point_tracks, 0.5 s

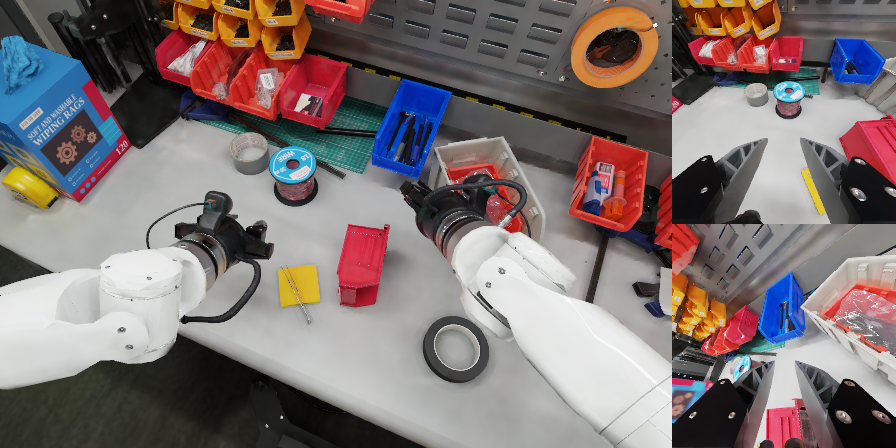R 135 -47 719, -18 -42 89, 77 51 39, 24. L -148 -1 718, 20 -30 93, 97 22 -13, 40. Camera 772, 0 -51 -86
0: (446.1, 226.4, 0.613)
1: (407.7, 188.9, 0.711)
2: (426.0, 203.1, 0.728)
10: (214.0, 249.2, 0.606)
11: (264.1, 227.4, 0.714)
12: (230.4, 219.5, 0.722)

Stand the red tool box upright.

0: (463.2, 327.4, 0.611)
1: (402.8, 269.3, 0.666)
2: (405.7, 283.8, 0.700)
10: (214.0, 249.3, 0.606)
11: (264.1, 227.4, 0.714)
12: (230.4, 219.6, 0.722)
